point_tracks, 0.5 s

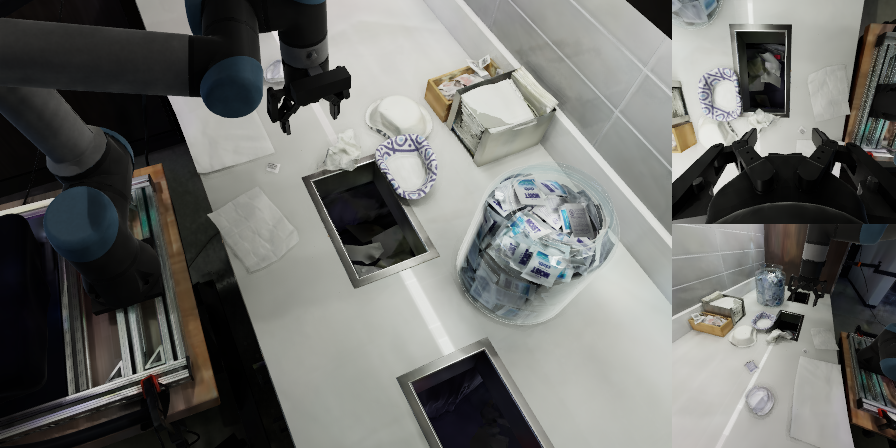R -47 -188 927, 1 52 85, -92 35 -20, 85. Camera 896, 0 -52 -85
0: (306.3, 70.6, 0.825)
1: (336.7, 113.1, 0.938)
2: (283.7, 130.6, 0.917)

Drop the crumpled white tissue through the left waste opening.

0: (337.0, 90.0, 0.934)
1: (362.2, 138.0, 1.030)
2: (312.1, 129.9, 1.042)
